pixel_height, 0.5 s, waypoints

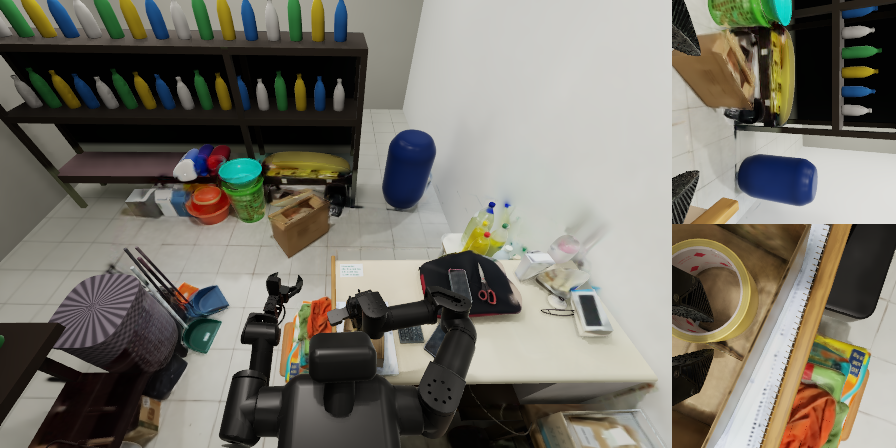R 103 1127 460, -1 100 -1, -32 0 95, 27. L -200 1092 718, 15 26 95, 99 -1 -15, 95. Camera 1186, 1 73 69, 100 -1 0

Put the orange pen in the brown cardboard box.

R359320143501492500501
